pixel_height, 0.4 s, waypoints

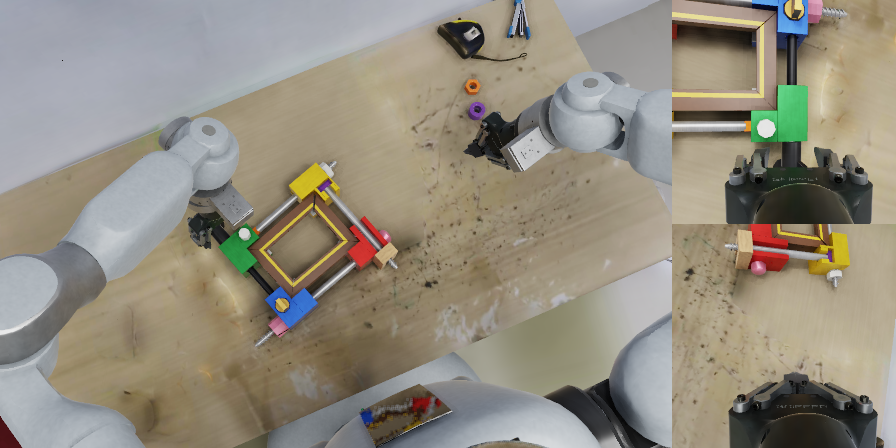R 224 1100 373, -36 92 15, -55 -34 76, 0. L -205 1191 243, -4 98 -19, -73 -16 -67, 56. Camera 1239, 0 98 22, 100 0 0

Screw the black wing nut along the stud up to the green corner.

R467151139 L222237047498500503500
